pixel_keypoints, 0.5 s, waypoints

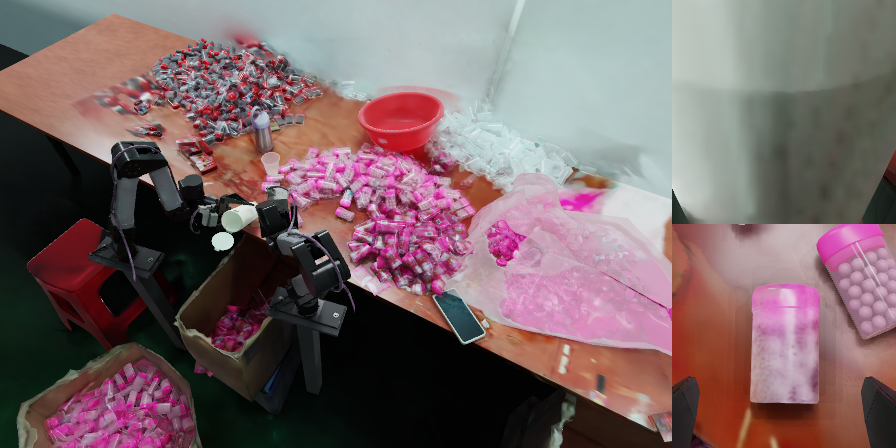R -183 3 1398, -7 -36 93, 100 -5 5, 69. L -295 -34 1431, 96 27 -10, -24 94 26, 63. Camera 1155, 0 -63 -78

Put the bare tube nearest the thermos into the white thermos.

R443524501434504502457502501 L380471497413494493414477500
